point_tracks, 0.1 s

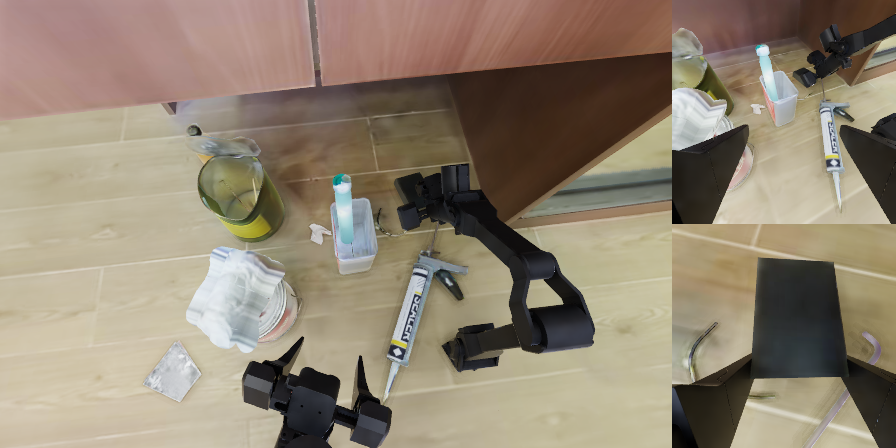R 237 -49 849, -16 -14 98, 94 -32 11, 68. L -10 190 453, 25 -53 81, 96 27 -11, 85. Camera 828, -1 -35 -94
0: (444.8, 210.0, 0.732)
1: (408.0, 211.0, 0.844)
2: (437.2, 200.8, 0.854)
10: (301.2, 446.1, 0.355)
11: (363.7, 366.3, 0.447)
12: (295.2, 343.5, 0.459)

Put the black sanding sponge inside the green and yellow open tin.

0: (450.2, 208.0, 0.686)
1: (412.7, 207.6, 0.799)
2: (439.5, 195.9, 0.805)
10: (301.3, 446.0, 0.355)
11: (364.3, 366.4, 0.447)
12: (294.8, 343.3, 0.459)
